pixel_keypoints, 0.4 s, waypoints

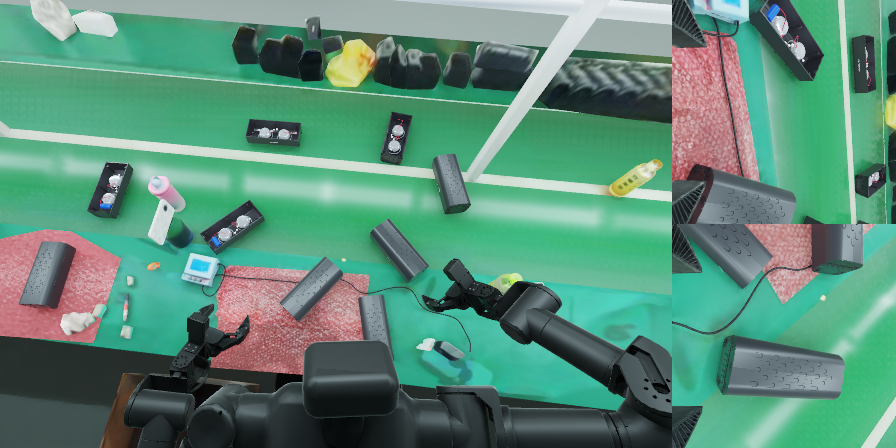R 302 181 1115, -39 -4 92, 69 -67 27, 107. L -303 250 1065, 27 -45 85, 95 27 -16, 108. Camera 1280, 0 -40 -92

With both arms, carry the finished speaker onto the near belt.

R603583520567609509584553518 L376670501418637501379617501
